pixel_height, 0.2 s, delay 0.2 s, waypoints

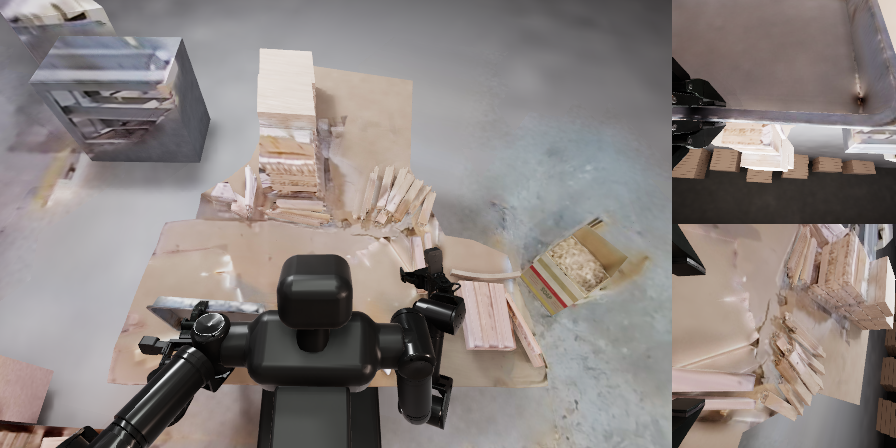R 304 1146 550, -22 60 77, 97 1 26, 107. L -388 1099 375, 1 40 91, 0 -91 40, 13. Camera 1376, 2 85 53, 100 -2 0

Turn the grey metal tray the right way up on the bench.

L203296289496501501487
